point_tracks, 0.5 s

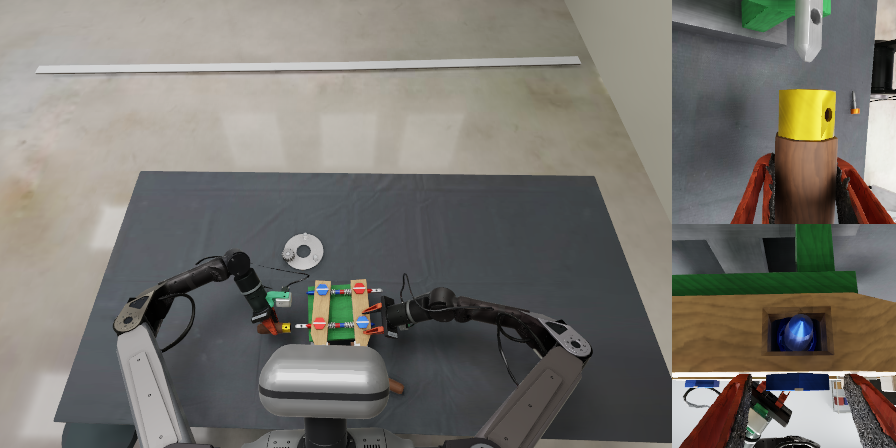R 87 273 1073, -75 34 56, 2 87 -50, 50. L -177 298 1103, 38 85 37, 0 40 -92, 29. Camera 1212, -2 -50 -87
0: (403.8, 312.4, 1.005)
1: (366.3, 309.4, 1.090)
2: (367.9, 334.1, 1.055)
10: (255.1, 295.1, 1.058)
11: (273.1, 333.2, 1.080)
12: (275.5, 322.2, 1.125)

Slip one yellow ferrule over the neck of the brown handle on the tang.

0: (401.5, 312.5, 1.009)
1: (364.3, 309.3, 1.094)
2: (365.8, 334.1, 1.059)
10: (255.0, 295.1, 1.058)
11: (273.8, 329.9, 1.094)
12: (274.8, 325.4, 1.112)
